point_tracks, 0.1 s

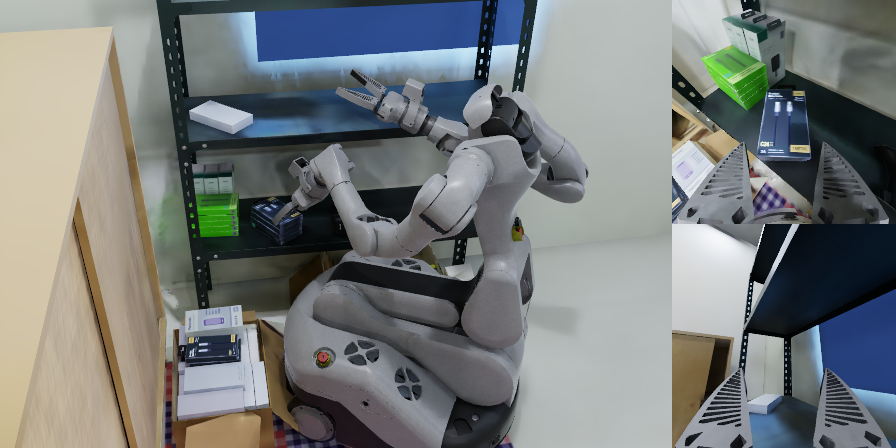R 31 -394 1966, -88 -47 3, 32 -54 78, 118. L -141 -32 2198, -43 41 80, 71 -39 58, 111. Camera 1710, 0 -83 -56
0: (385.5, 102.2, 1.962)
1: (339.4, 91.8, 1.912)
2: (354.7, 72.8, 2.020)
10: (305.6, 196.5, 2.102)
11: (305.9, 205.8, 2.236)
12: (274.3, 222.1, 2.160)

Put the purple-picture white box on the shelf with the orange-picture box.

0: (385.5, 102.2, 1.962)
1: (339.3, 91.9, 1.912)
2: (354.8, 72.7, 2.021)
10: (310.3, 198.6, 2.076)
11: (309.9, 206.4, 2.212)
12: (277.7, 223.0, 2.136)
